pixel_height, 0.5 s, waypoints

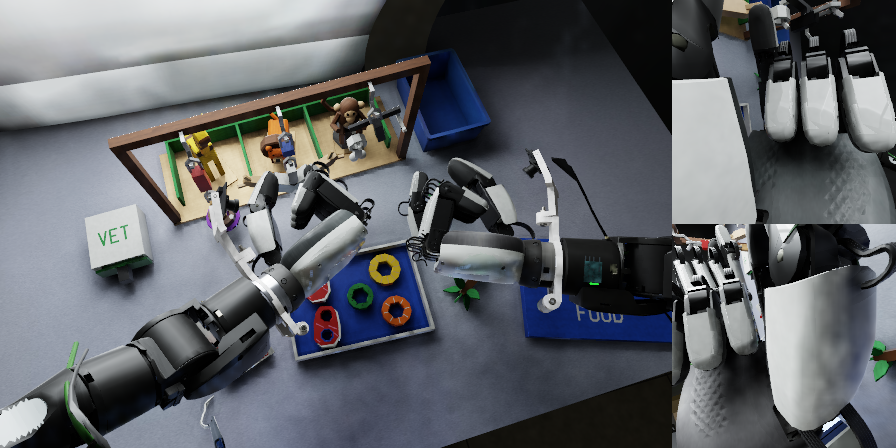R 121 500 263, -29 37 88, 95 0 31, 26, tips 23 99 80, 27 50 86, 23 74 8, 41 72 -2, 58 70 -13. L -53 494 256, -23 57 79, 96 1 27, 31, tips 35 -99 69, 36 -47 77, 15 -76 6, 30 -74 -6, 46 -72 -18. Camera 636, 0 93 37, 100 0 0

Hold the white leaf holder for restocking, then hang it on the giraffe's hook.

R438175136500500500497t500501500 L285161123499500500496t500500500i500500500
